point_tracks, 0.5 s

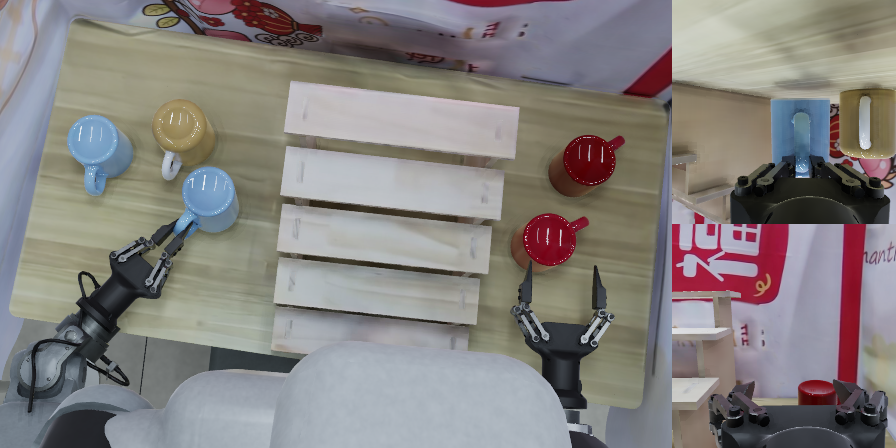R 312 60 1149, 8 -97 23, 100 8 -2, 89. L -226 0 1245, 64 -72 26, -76 -63 13, 15. Camera 1320, 0 -16 -99
0: (561.0, 355.1, 1.121)
1: (523.1, 264.0, 1.150)
2: (602.7, 270.6, 1.148)
10: (127.2, 283.7, 1.214)
11: (175.3, 216.5, 1.247)
12: (192.9, 231.6, 1.242)

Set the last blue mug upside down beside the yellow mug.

0: (561.1, 355.0, 1.121)
1: (523.1, 263.9, 1.150)
2: (602.7, 270.5, 1.148)
10: (130.0, 285.3, 1.229)
11: (180.9, 221.6, 1.259)
12: (190.8, 230.0, 1.257)
